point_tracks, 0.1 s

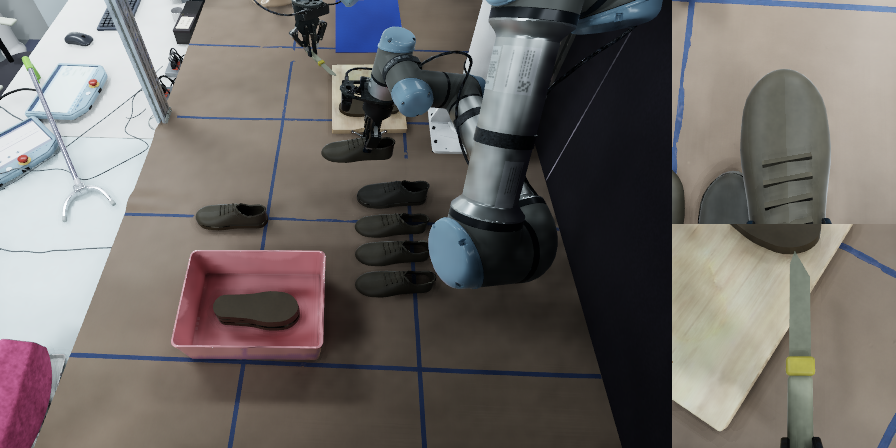R -80 -582 1544, 14 73 67, -86 42 -29, 18. L 83 -217 1219, -16 56 81, 0 -82 57, 45. Camera 1031, -1 -57 -82
0: (305.9, 15.1, 1.464)
1: (317.1, 50.2, 1.549)
2: (307.4, 53.7, 1.539)
10: (377.3, 108.4, 1.121)
11: (366.4, 134.3, 1.237)
12: (367.5, 151.8, 1.200)

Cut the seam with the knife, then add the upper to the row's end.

0: (305.9, 15.1, 1.464)
1: (314.9, 50.9, 1.547)
2: (309.6, 52.8, 1.541)
10: (384.2, 114.8, 1.052)
11: (371.9, 147.1, 1.157)
12: (372.4, 154.6, 1.142)
